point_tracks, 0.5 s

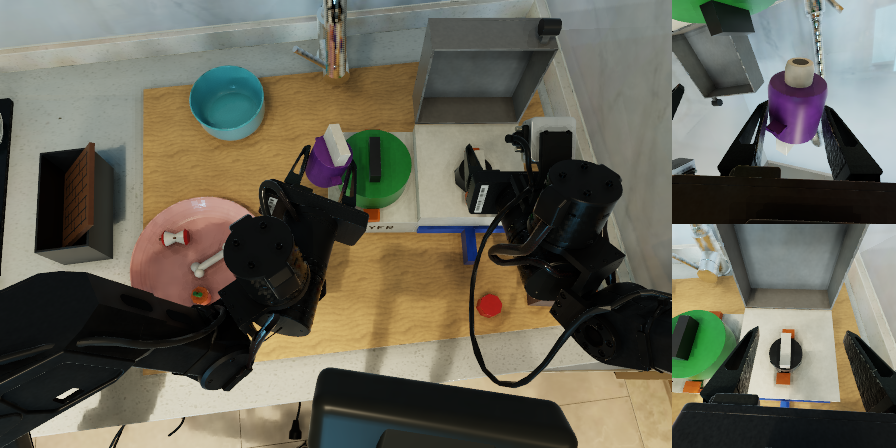R 201 -81 581, 0 -70 71, 100 0 0, 75. L -7 -71 540, 22 -84 50, -93 -33 -15, 45. Camera 702, 0 -30 -95
0: (532.3, 227.1, 0.496)
1: (464.0, 156.7, 0.581)
2: (542.8, 156.6, 0.581)
10: (302.1, 253.6, 0.479)
11: (302.3, 150.1, 0.535)
12: (356.3, 170.6, 0.544)

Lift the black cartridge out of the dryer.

0: (515.7, 245.0, 0.511)
1: (450.4, 178.9, 0.602)
2: (526.6, 178.5, 0.602)
10: (301.9, 253.4, 0.479)
11: (320.9, 157.2, 0.538)
12: (337.6, 163.5, 0.541)
